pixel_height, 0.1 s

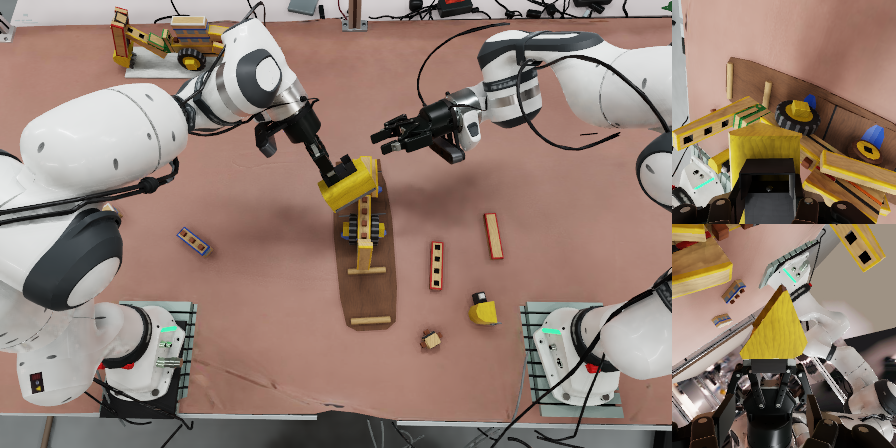R 76 795 449, -92 5 -39, 28 -61 -74, 62. L -30 830 393, 44 77 -47, -22 60 77, 41. Camera 1057, -2 95 31, 100 3 0

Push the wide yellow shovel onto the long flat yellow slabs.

R377143264495502496499 L336173232495494496460
